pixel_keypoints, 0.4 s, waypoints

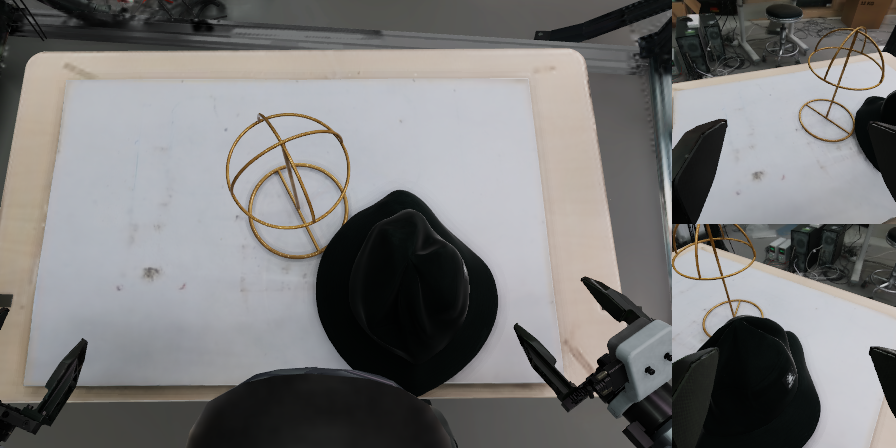R 223 86 555, -51 -66 55, 85 -50 18, 82. L -281 105 524, 36 -78 52, 93 33 -15, 82. Camera 860, 0 -29 -96

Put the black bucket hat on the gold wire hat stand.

R712689641590645627646548631
